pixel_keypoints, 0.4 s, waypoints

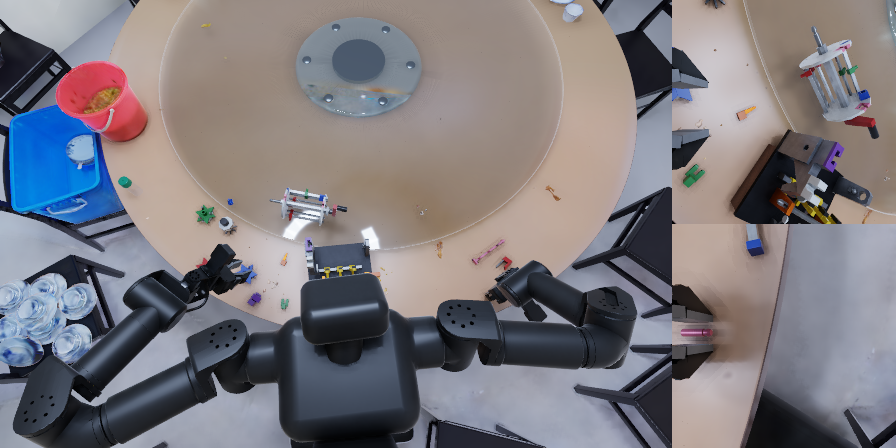R 554 248 1223, 2 33 94, -82 55 -18, 19. L -288 139 1058, 42 -11 90, 70 67 -25, 37. Camera 1258, -2 -33 -94

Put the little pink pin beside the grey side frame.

R670596498657601496653606499 L378582500414579499400557501
